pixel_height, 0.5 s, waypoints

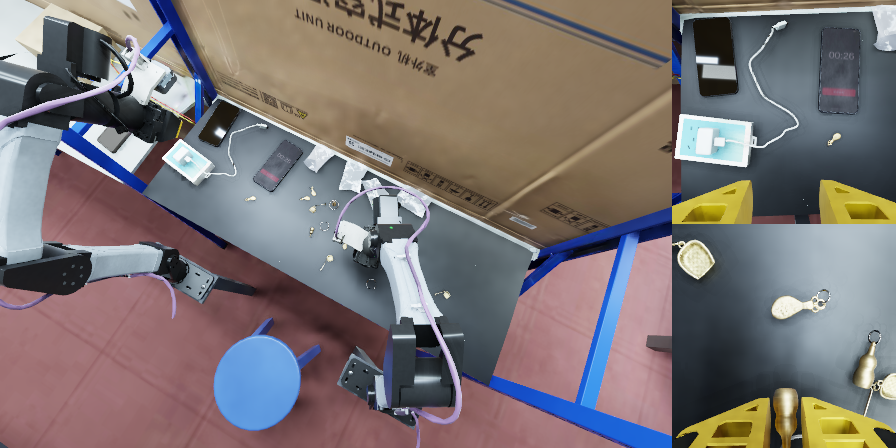R 74 801 161, -26 96 10, 38 0 93, 10. L -330 525 366, 25 87 43, 86 0 -50, 26. Camera 847, 1 96 28, 100 -1 0

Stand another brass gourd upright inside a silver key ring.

R368267063487475454497 L169121322500500500501
